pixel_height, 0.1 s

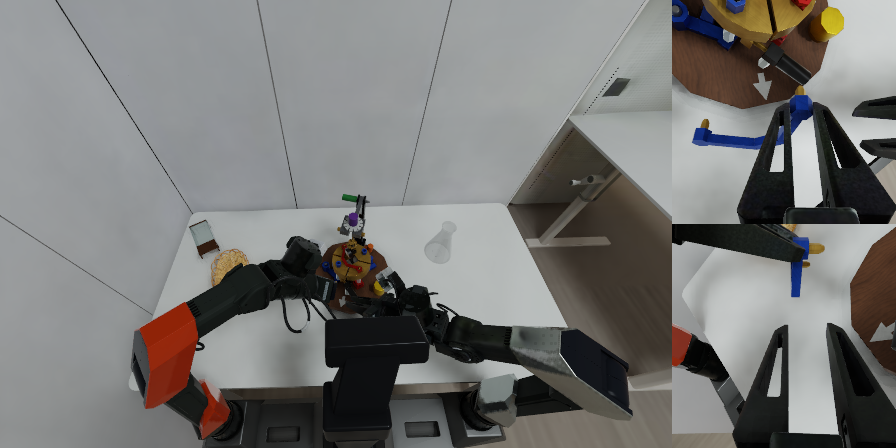R 25 658 278, -81 36 46, 59 50 64, 22. L -28 642 315, 52 77 38, 83 -33 -46, 13. Camera 831, -2 79 62, 100 2 0

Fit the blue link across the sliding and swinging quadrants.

R353302173500500500499 L335284189498500498487
